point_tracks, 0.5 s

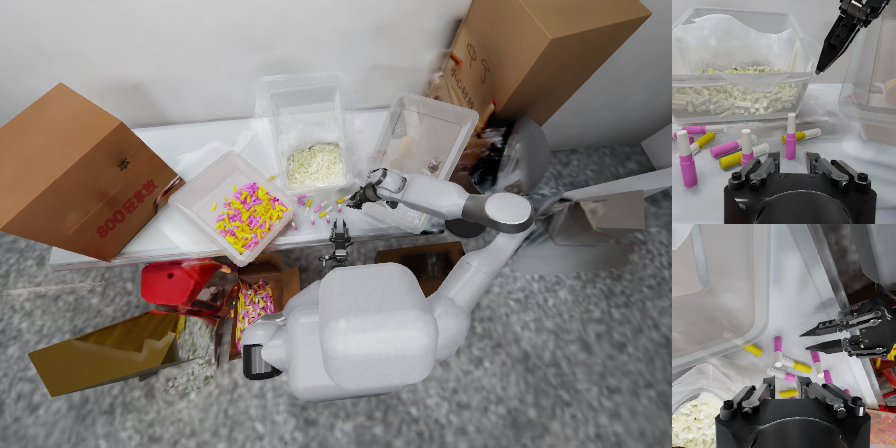R 51 -88 1176, -44 13 89, -39 86 -32, 23. L 17 -20 1259, 0 -82 58, 100 -1 -2, 28. Camera 1210, -2 -35 -93
0: (363.2, 197.0, 1.070)
1: (350.0, 198.9, 1.183)
2: (346.2, 207.5, 1.169)
10: (340.1, 242.2, 1.190)
11: (345.1, 219.4, 1.259)
12: (334.5, 219.6, 1.260)

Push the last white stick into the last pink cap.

done
